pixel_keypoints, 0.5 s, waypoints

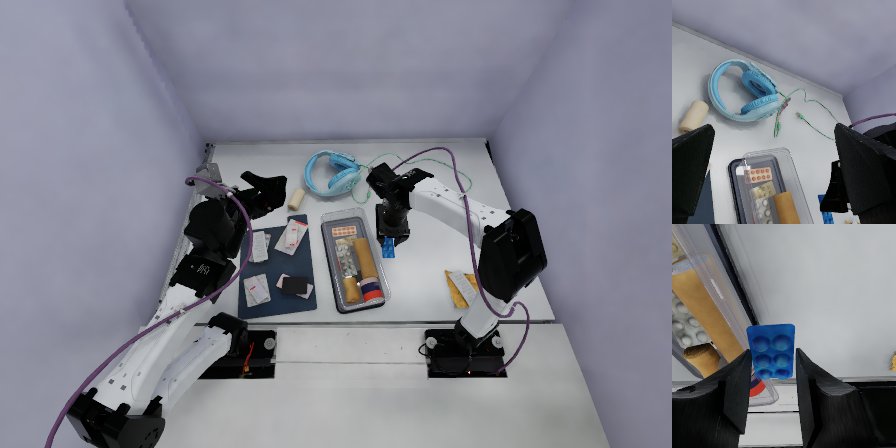R 152 51 830, -1 40 92, 100 1 1, 35. L -163 -92 665, 17 -85 51, 77 -21 -60, 96. Camera 846, 0 -51 -86

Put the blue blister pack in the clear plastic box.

R516509486504534485519531491 L414507500447430500416451500
